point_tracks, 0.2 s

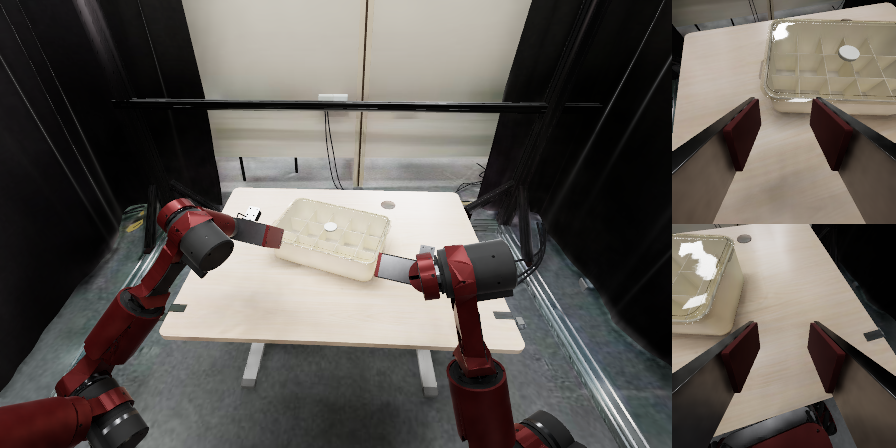R 179 105 671, 23 14 96, 95 19 -26, 41. L -171 25 761, 23 13 96, 95 20 -25, 41. Camera 636, 0 -78 -63
0: (423.3, 274.6, 0.555)
1: (406.9, 270.7, 0.678)
2: (436.4, 277.2, 0.663)
10: (237.1, 229.1, 0.645)
11: (275.4, 237.3, 0.753)
12: (252.6, 232.1, 0.768)

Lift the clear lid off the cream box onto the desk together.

0: (411.0, 258.6, 0.578)
1: (397.8, 257.1, 0.701)
2: (426.4, 263.6, 0.685)
10: (232.3, 214.4, 0.673)
11: (270.2, 224.5, 0.781)
12: (248.2, 219.6, 0.797)
